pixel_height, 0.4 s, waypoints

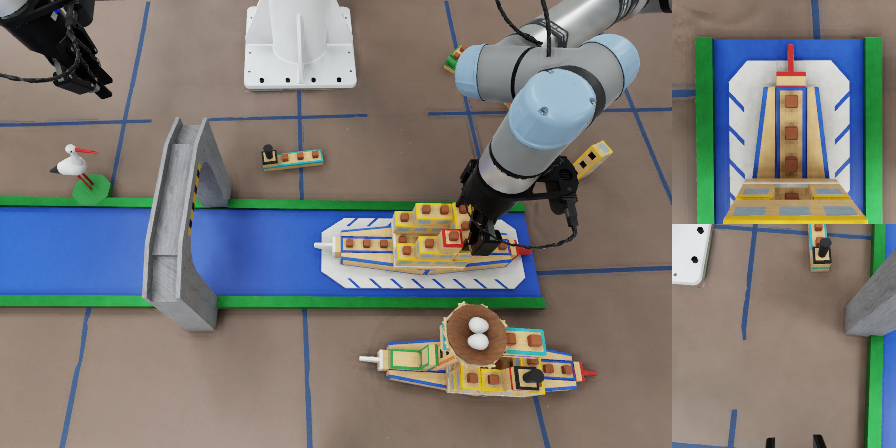R -376 594 535, 26 96 4, 16 0 -99, 29. L 250 656 307, 0 100 0, 0 0 -100, 77. Camera 791, 4 91 42, 100 -5 0

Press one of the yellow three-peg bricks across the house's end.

R103085197500500500501 L464228127500500500461
